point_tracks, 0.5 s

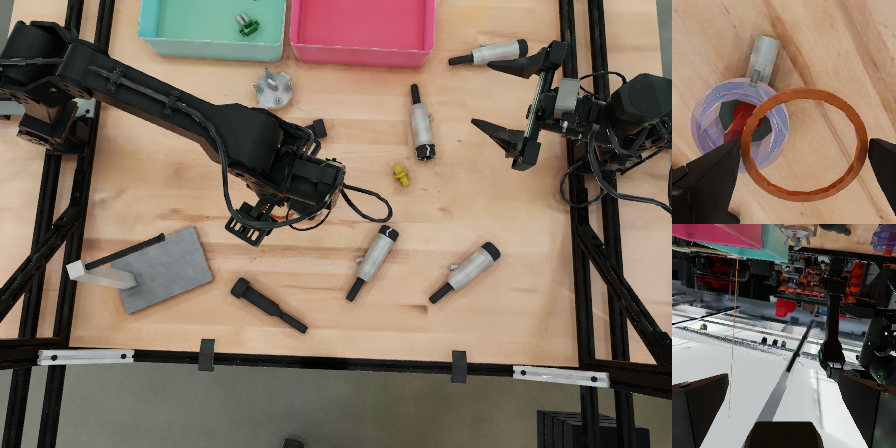R 217 -186 745, -96 -27 5, -27 96 -5, 80. L -88 -41 823, 4 20 98, -52 84 -15, 63. Camera 884, 0 -20 -98
0: (569.7, 115.9, 0.739)
1: (496.1, 61.6, 0.748)
2: (478.3, 127.4, 0.743)
10: (267.9, 176.0, 0.706)
11: (266.2, 220.1, 0.817)
12: (294.4, 176.7, 0.830)

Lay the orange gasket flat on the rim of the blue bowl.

0: (569.7, 115.8, 0.739)
1: (496.2, 61.4, 0.748)
2: (478.4, 127.2, 0.743)
10: (276.2, 169.5, 0.704)
11: (281.6, 204.3, 0.818)
12: (294.6, 181.4, 0.825)
